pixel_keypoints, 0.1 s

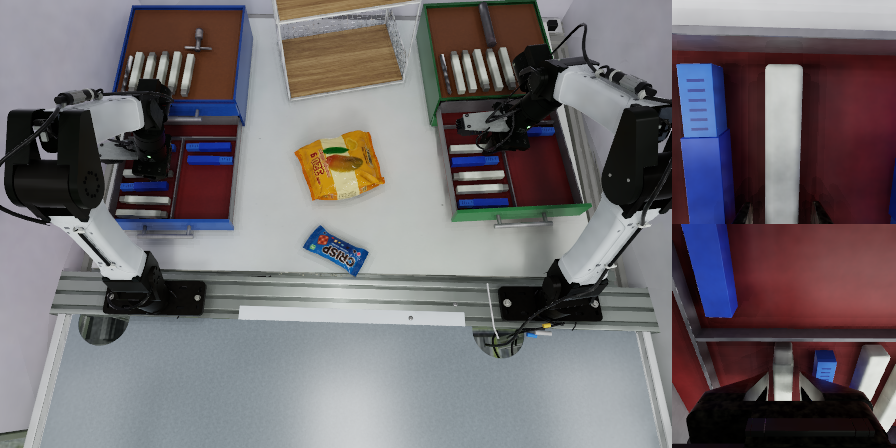R 336 -174 949, -31 34 89, 5 94 -34, 27. L -414 -120 975, -31 34 89, -1 -94 35, 31. Camera 898, 0 -35 -94

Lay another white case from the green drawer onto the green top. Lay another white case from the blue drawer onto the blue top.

R686339500648377496650392504 L317383500321414495320429505
